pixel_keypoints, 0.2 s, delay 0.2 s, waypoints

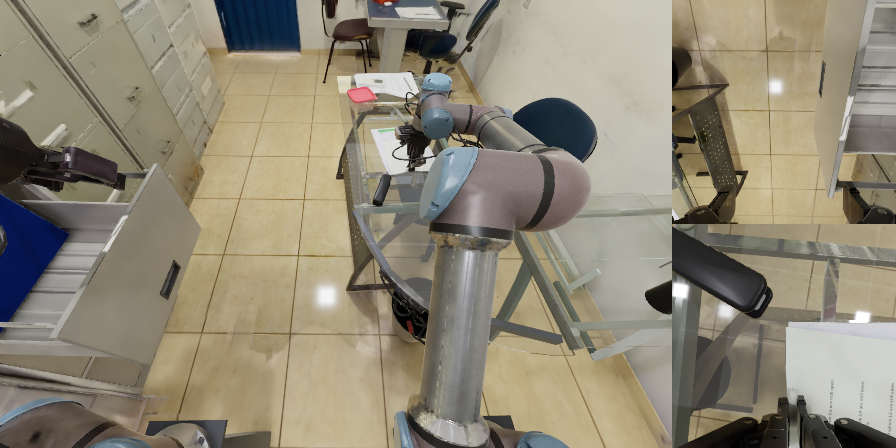R 276 -209 1004, -1 59 81, -14 -80 58, 9. L -368 -61 413, 0 14 99, -100 0 0, 88. Camera 732, 1 -58 -81

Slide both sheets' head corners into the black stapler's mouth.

R582374495575416498574411492 L161393500222440500295440500
